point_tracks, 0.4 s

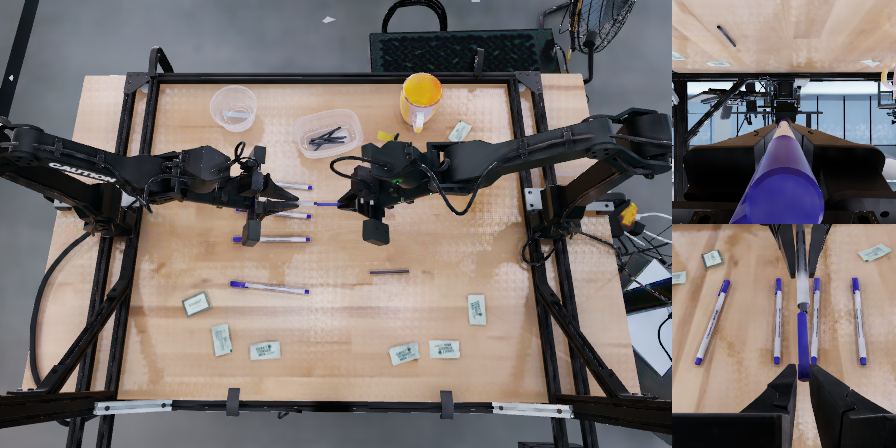R 15 -39 873, -76 20 62, 1 -95 31, 7. L -82 -41 875, 92 14 38, 1 -95 31, 8. Camera 972, -1 -31 -95
0: (398.1, 187.6, 0.799)
1: (344.0, 210.1, 0.869)
2: (344.0, 196.7, 0.877)
10: (228.1, 192.0, 0.829)
11: (292.6, 195.3, 0.879)
12: (291.9, 209.3, 0.870)

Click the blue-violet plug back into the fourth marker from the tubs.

0: (395.6, 187.3, 0.799)
1: (341.5, 208.0, 0.869)
2: (341.5, 198.0, 0.875)
10: (228.2, 191.9, 0.829)
11: (292.5, 197.2, 0.878)
12: (292.1, 207.2, 0.872)
